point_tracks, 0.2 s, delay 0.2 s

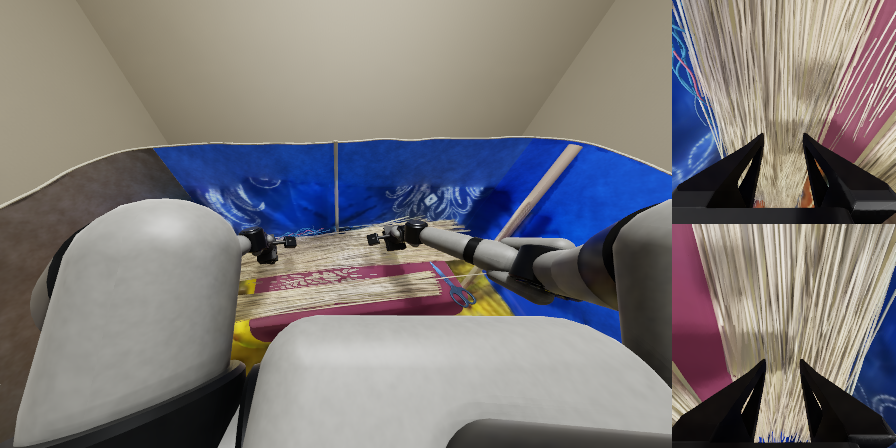R 225 92 810, -4 46 89, -14 -88 45, 41. L -261 134 761, -6 54 84, 26 82 -51, 47. Base. Camera 697, 0 -69 -72
0: (397.6, 233.8, 0.703)
1: (390.2, 251.9, 0.796)
2: (386.5, 238.8, 0.823)
10: (263.7, 243.5, 0.660)
11: (272.3, 264.8, 0.744)
12: (270.9, 249.7, 0.778)
base: (0.000, 0.000, 0.000)

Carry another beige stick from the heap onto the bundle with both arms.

0: (397.0, 233.0, 0.717)
1: (390.0, 250.9, 0.810)
2: (386.2, 238.1, 0.837)
10: (264.6, 243.1, 0.672)
11: (273.2, 264.0, 0.756)
12: (271.7, 249.0, 0.790)
